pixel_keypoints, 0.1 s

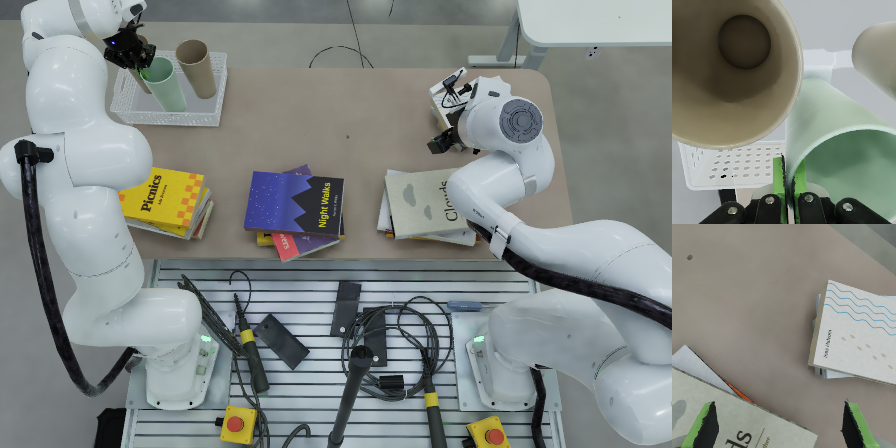R 258 -211 1114, -11 -16 98, 83 -56 0, 87. L -500 -392 1284, 8 40 91, 100 -3 -7, 7. Camera 1171, 0 -40 -92

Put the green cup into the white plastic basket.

L287224500313275501305275500
